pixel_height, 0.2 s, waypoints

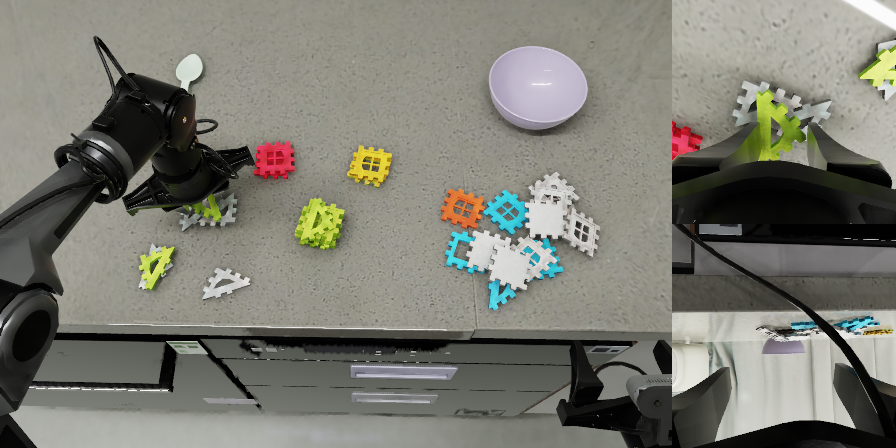R 294 649 159, -8 38 92, -100 -3 -7, 85. L -203 677 378, -1 99 15, -92 5 -39, 35. Camera 715, -3 89 45, 100 3 0

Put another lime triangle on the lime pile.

R621354066500500500500 L198197045500501500465
